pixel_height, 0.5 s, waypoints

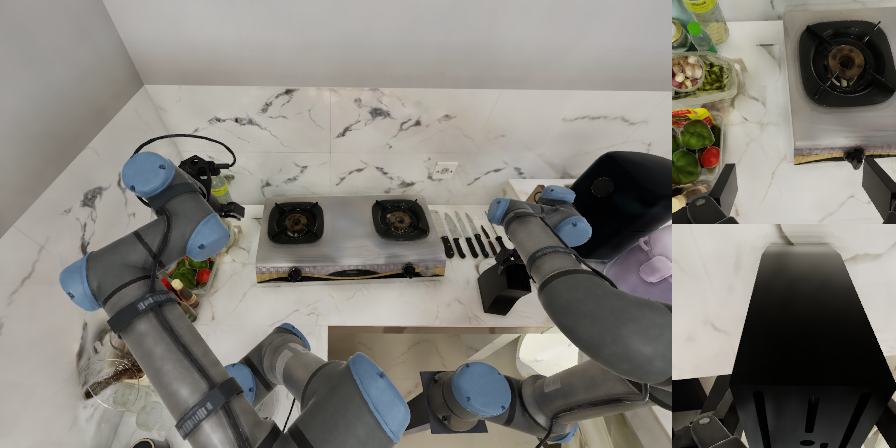R 617 821 472, -5 95 -30, 99 0 -15, 88. L -294 571 497, 2 88 47, 100 -2 1, 88. Camera 992, 2 77 64, 100 -2 0

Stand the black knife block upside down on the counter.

R510264169443500508500 L223218420500500500501
